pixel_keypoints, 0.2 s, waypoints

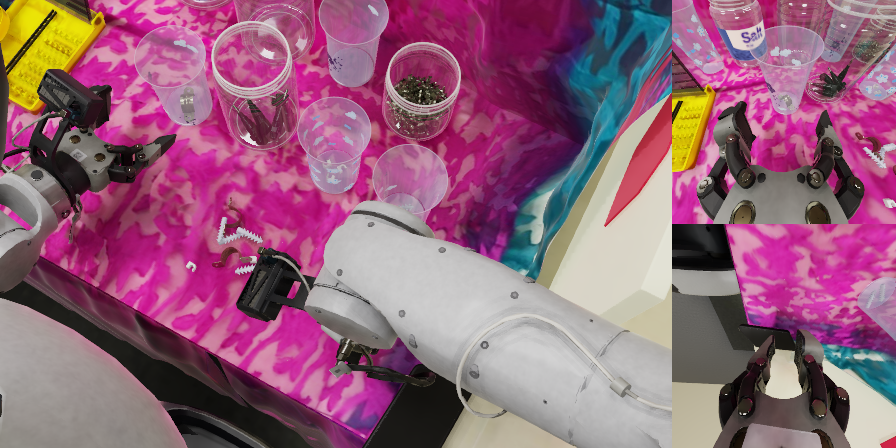R 30 116 837, 0 31 95, 40 -87 29, 27. L -246 -133 965, 56 -63 54, 81 55 -19, 89. Camera 946, 0 -32 -95

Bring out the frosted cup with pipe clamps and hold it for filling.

R532623500518691499537626501 L235427500337377501275312500
